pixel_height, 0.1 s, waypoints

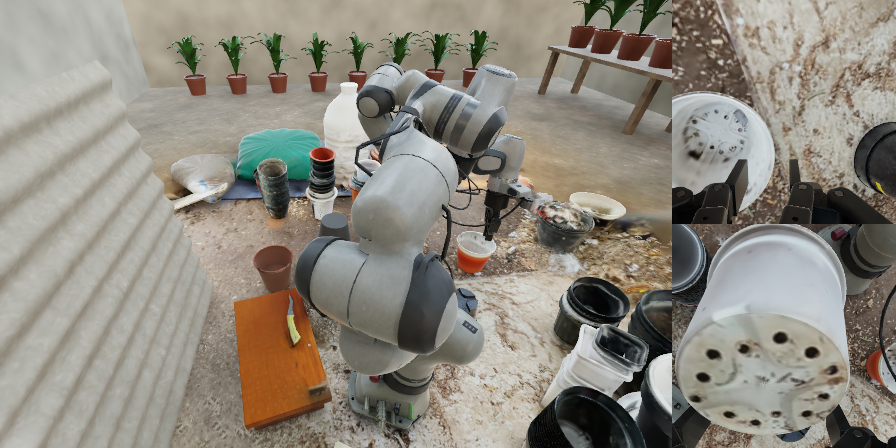R 279 473 742, -8 97 24, 76 -10 64, 86. L 547 736 914, -3 98 -22, -24 -22 -95, 34. Camera 932, 0 60 80, 100 0 0

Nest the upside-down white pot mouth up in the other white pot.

R450203449509508505488 L492231216482500504501
